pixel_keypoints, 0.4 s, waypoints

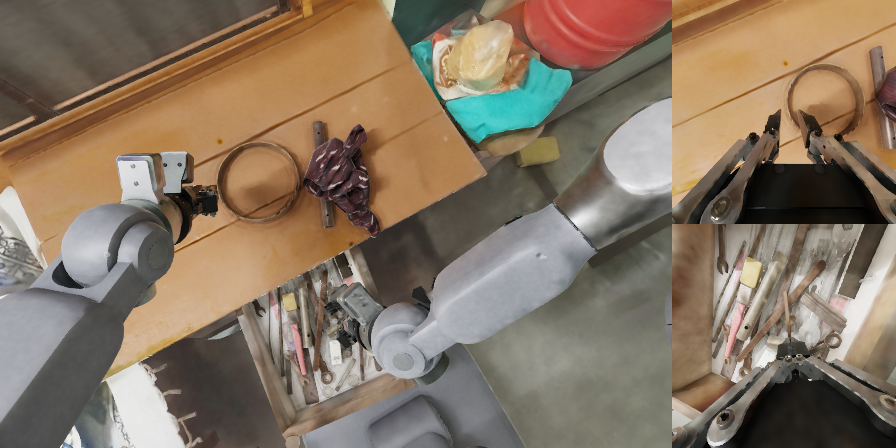R 9 201 816, -29 15 94, 69 -65 32, 4. L -225 -63 687, -1 -31 95, 100 -2 0, 24. Camera 751, 0 -17 -99

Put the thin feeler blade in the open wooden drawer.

R525652497499653495510635500 L358463579393439566367440566
